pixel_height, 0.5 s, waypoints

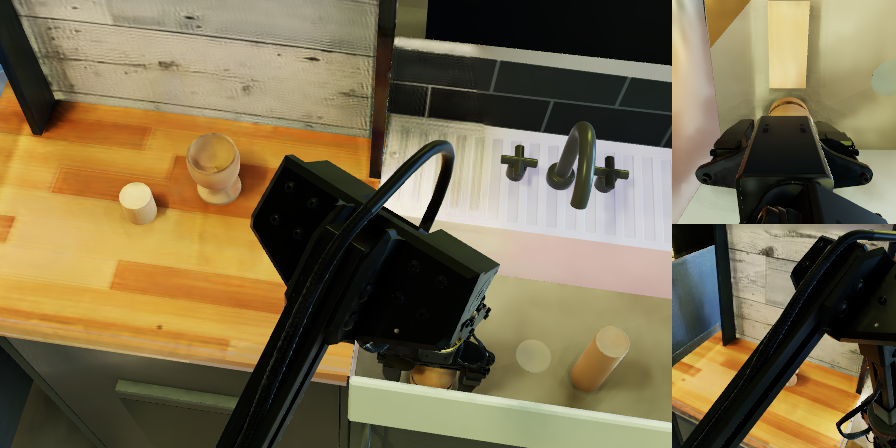R 86 733 266, 0 100 1, 99 0 -15, 55. Camera 764, 0 87 50, 100 0 0

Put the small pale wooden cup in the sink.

R399249146507502498501
